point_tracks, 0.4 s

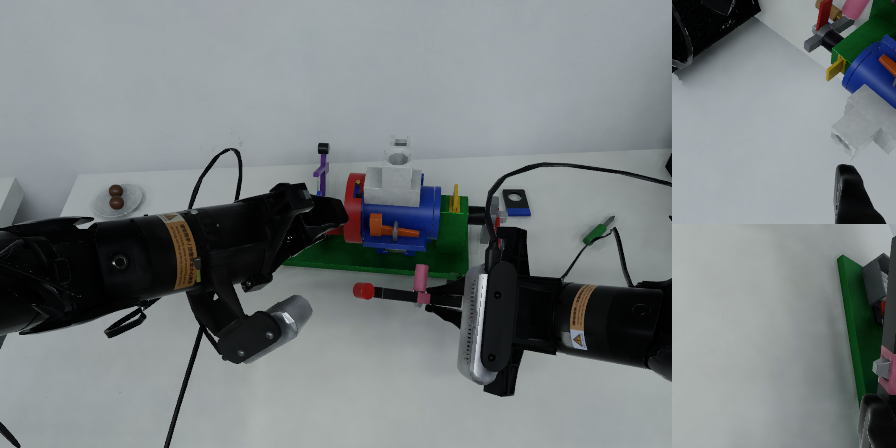R 102 74 542, -65 0 76, 12 -99 11, 9. L -12 -1 490, 75 -15 65, -55 40 73, 27. Camera 547, -5 -69 -72
0: (560.1, 315.4, 0.452)
1: (439.8, 315.7, 0.541)
2: (443.0, 285.2, 0.544)
10: (198.2, 247.4, 0.412)
11: (308.7, 233.3, 0.507)
12: (337.5, 211.5, 0.472)

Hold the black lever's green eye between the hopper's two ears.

0: (560.2, 315.3, 0.452)
1: (440.5, 310.8, 0.541)
2: (442.6, 290.2, 0.543)
10: (218.1, 287.7, 0.428)
11: (330.9, 280.4, 0.516)
12: (362.3, 281.1, 0.476)
